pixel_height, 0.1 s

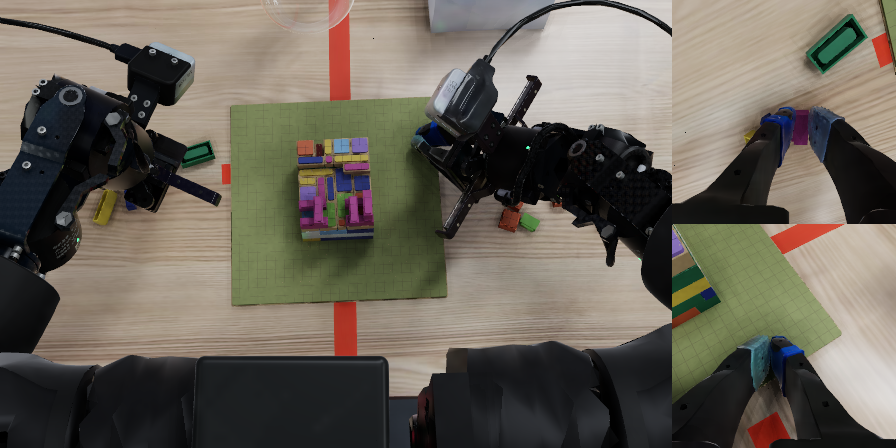R 66 836 334, -68 62 40, 51 0 86, 0. L -177 823 295, 7 98 16, 91 0 -42, 10. Camera 849, -1 96 29, 100 1 0

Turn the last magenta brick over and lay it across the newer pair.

R419138015501500501500 L157189040500484500490
